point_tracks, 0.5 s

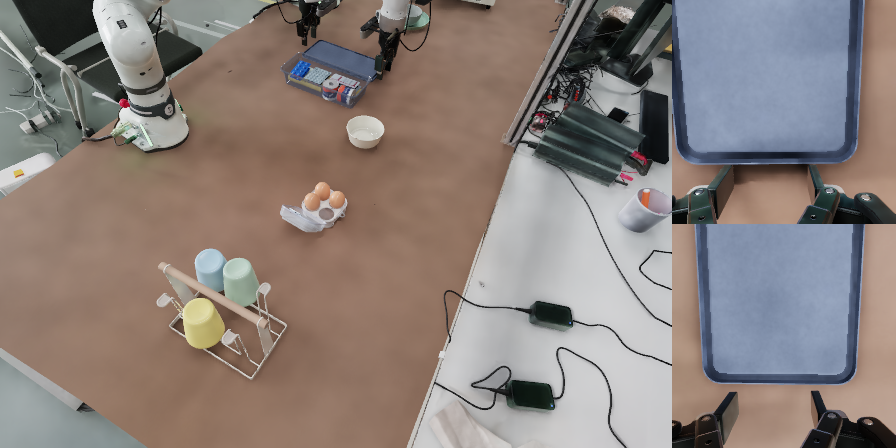R -108 -735 1535, -4 59 81, -48 70 -53, 65. L 182 -573 1462, -5 59 81, 50 -69 52, 65. Camera 848, 4 -59 -81
0: (308.4, 8.5, 1.438)
1: (314.4, 35.1, 1.557)
2: (303.4, 44.5, 1.512)
10: (388.8, 42.6, 1.365)
11: (388.7, 67.8, 1.484)
12: (378.9, 78.6, 1.439)

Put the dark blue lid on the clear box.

0: (306.7, 13.1, 1.453)
1: (313.0, 39.3, 1.572)
2: (301.4, 48.5, 1.527)
10: (388.8, 42.6, 1.364)
11: (388.7, 67.8, 1.484)
12: (378.9, 78.6, 1.439)
